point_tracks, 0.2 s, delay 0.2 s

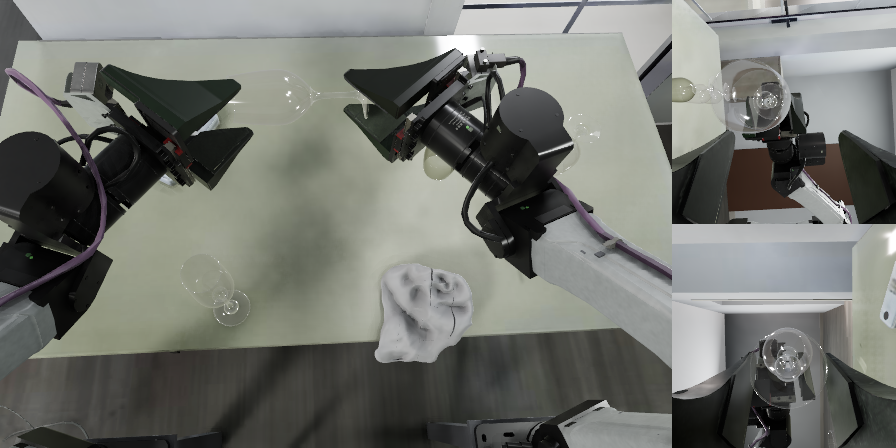R 26 -150 542, -70 -66 27, -1 38 93, 55. L -111 -117 501, 62 -73 27, 4 -32 -95, 86. Camera 718, 2 -37 -93
0: (438.3, 159.1, 0.510)
1: (360.8, 71.2, 0.507)
2: (357.3, 113.0, 0.576)
10: (148.7, 194.4, 0.468)
11: (222.1, 83.0, 0.450)
12: (238.9, 137.6, 0.551)

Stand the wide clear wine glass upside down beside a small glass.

0: (458.1, 127.2, 0.487)
1: (366.2, 75.2, 0.529)
2: (377.1, 89.0, 0.559)
10: (95.9, 247.0, 0.432)
11: (221.7, 174.5, 0.447)
12: (191.1, 192.4, 0.537)
